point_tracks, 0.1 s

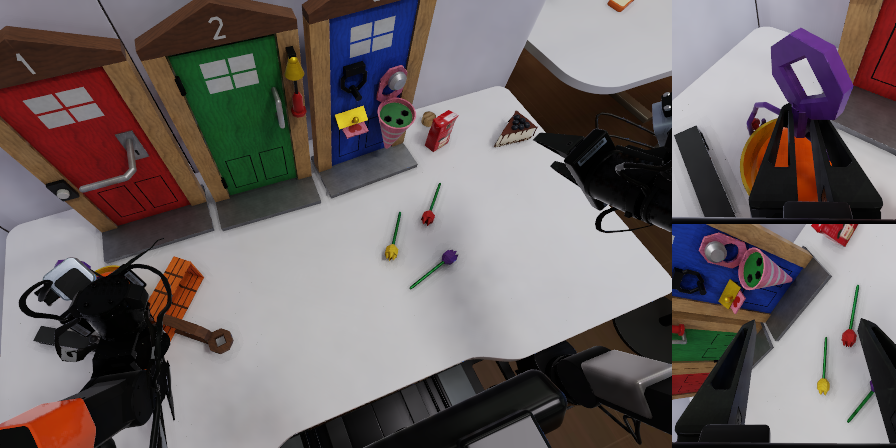R 296 -98 515, -31 -47 83, 69 49 53, 60. L -390 81 579, -75 -40 52, 63 -66 40, 12. Camera 677, 0 -48 -88
0: (635.1, 186.2, 0.416)
1: (539.0, 134.9, 0.493)
2: (561.1, 169.3, 0.536)
10: (119.6, 316.8, 0.516)
11: (93.9, 268.8, 0.585)
12: (75.6, 283.4, 0.572)

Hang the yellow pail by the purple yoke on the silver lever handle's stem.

0: (635.2, 186.3, 0.415)
1: (539.0, 134.8, 0.493)
2: (561.1, 169.5, 0.536)
10: (113.4, 313.6, 0.500)
11: (83.0, 265.8, 0.564)
12: (71.1, 275.4, 0.557)
